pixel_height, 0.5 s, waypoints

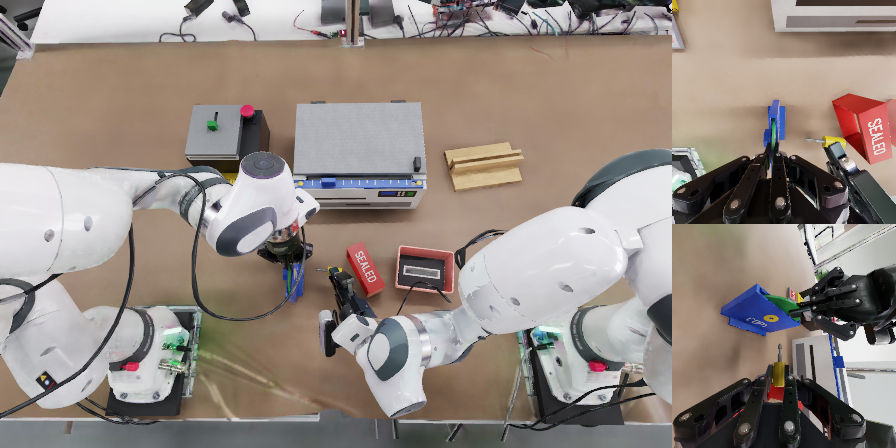R -22 847 154, -38 50 78, 3 -83 55, 19. L -132 820 174, -2 97 -25, 100 1 -3, 4. Camera 938, -2 95 32, 100 2 0

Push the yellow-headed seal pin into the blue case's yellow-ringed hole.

R327278075510491505481 L290265118500500500496
